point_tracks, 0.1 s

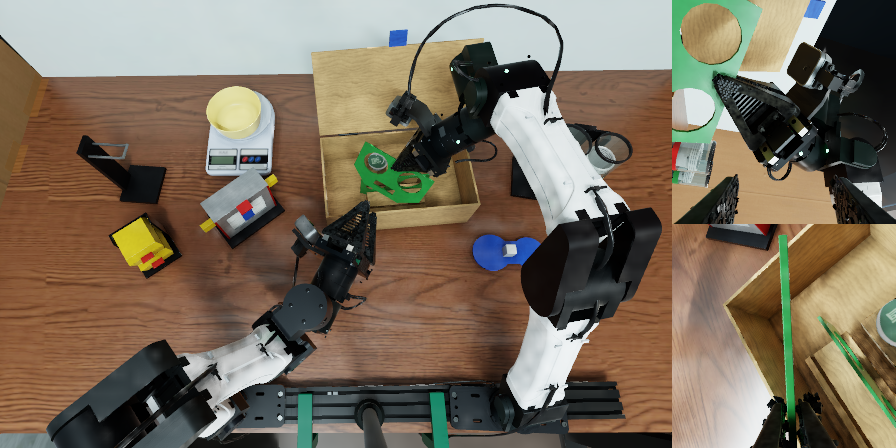R 111 -104 691, -64 31 70, 41 -64 65, 3. L 50 -17 614, 46 -87 20, -31 -36 -88, 41. Camera 799, -3 -35 -94
0: (457.2, 133.2, 0.607)
1: (396.7, 168.7, 0.684)
2: (400.6, 161.8, 0.699)
10: (332.2, 281.9, 0.591)
11: (362.8, 205.6, 0.587)
12: (372.0, 220.6, 0.641)

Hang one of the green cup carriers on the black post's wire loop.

0: (468.2, 129.2, 0.590)
1: (394.0, 153.3, 0.646)
2: (398.3, 152.4, 0.663)
10: (332.6, 282.0, 0.592)
11: (363.4, 206.1, 0.589)
12: (372.3, 221.1, 0.642)
